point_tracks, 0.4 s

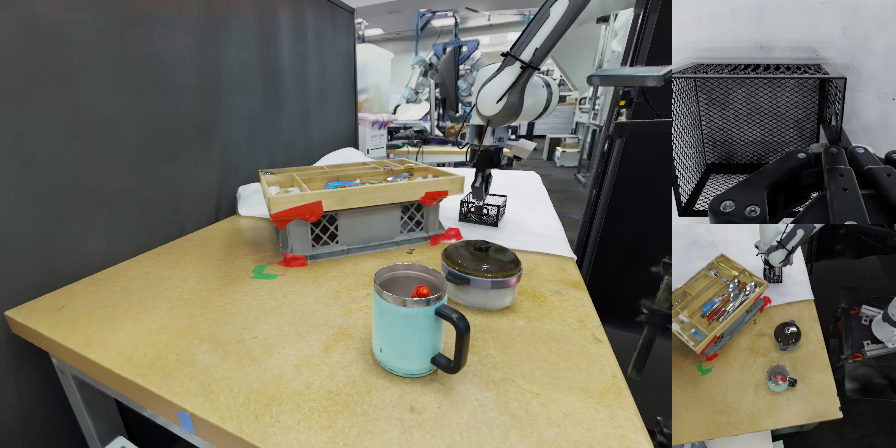R 381 -40 856, 4 94 34, -57 30 -77, 3. Camera 313, -4 -94 -34
0: (484.7, 163.6, 0.815)
1: (480.3, 207.8, 0.865)
2: (478.3, 210.1, 0.847)

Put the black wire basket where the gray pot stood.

0: (485.7, 162.6, 0.812)
1: (481.1, 207.2, 0.860)
2: (479.4, 209.1, 0.845)
